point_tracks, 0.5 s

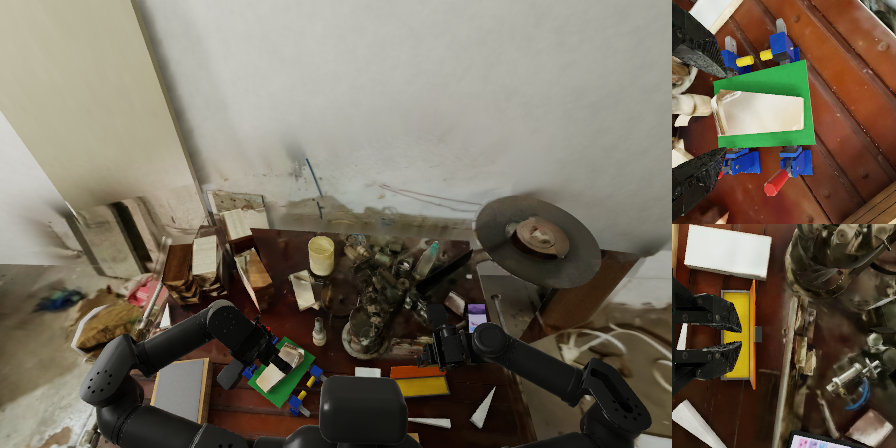R 284 436 1079, -2 52 85, 100 -4 5, 13. L -183 425 1089, 15 52 84, -76 -48 44, 84. Camera 1226, 1 -68 -74
0: (437.3, 356.4, 0.976)
1: (421.6, 364.0, 1.078)
2: (431.9, 363.4, 1.080)
10: (265.5, 350.5, 0.988)
11: (266.7, 348.3, 1.112)
12: (289.5, 369.6, 1.066)

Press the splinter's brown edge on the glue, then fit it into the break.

0: (452.3, 364.0, 0.963)
1: (435.6, 371.4, 1.064)
2: (445.9, 371.4, 1.065)
10: (265.5, 350.6, 0.988)
11: (266.7, 348.2, 1.112)
12: (289.5, 369.7, 1.066)
